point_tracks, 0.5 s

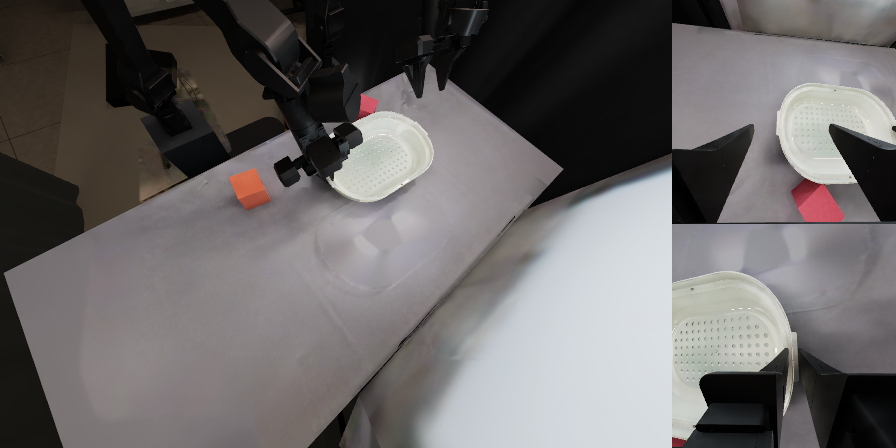R -18 -110 448, 27 50 82, -85 52 -3, 9. L 223 -319 442, 20 80 56, -78 48 -40, 86. Camera 441, 11 -33 -94
0: (308.5, 132.5, 0.350)
1: (333.5, 174.8, 0.449)
2: (323.2, 180.9, 0.448)
10: (435.7, 15.7, 0.375)
11: (417.1, 92.7, 0.421)
12: (443.4, 84.3, 0.463)

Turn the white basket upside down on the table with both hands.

0: (308.5, 134.3, 0.353)
1: (331.0, 176.8, 0.453)
2: (323.9, 181.0, 0.452)
10: (430.5, 51.7, 0.438)
11: (410.5, 114.2, 0.482)
12: (432.3, 108.6, 0.532)
